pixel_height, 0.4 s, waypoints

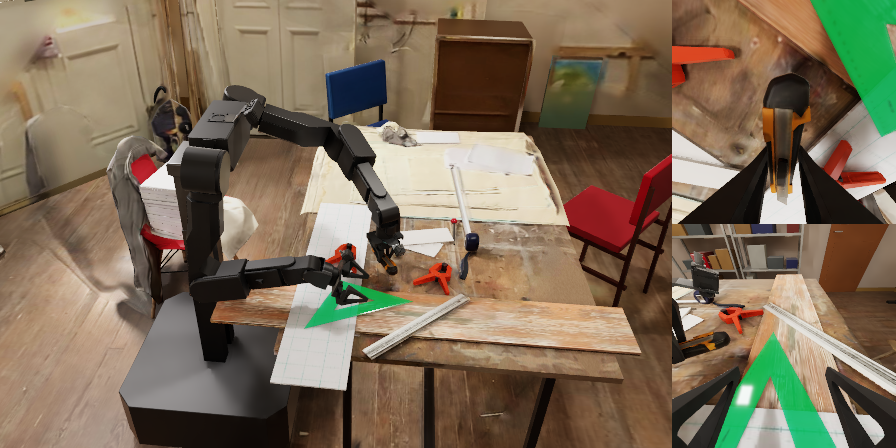R 84 1135 1329, 93 35 -7, -8 2 -100, 99. L 152 1157 1500, 0 100 0, -91 0 -43, 32. Camera 1223, 0 56 83, 100 0 0

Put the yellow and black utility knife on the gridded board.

R365287091 L343240067500543500484
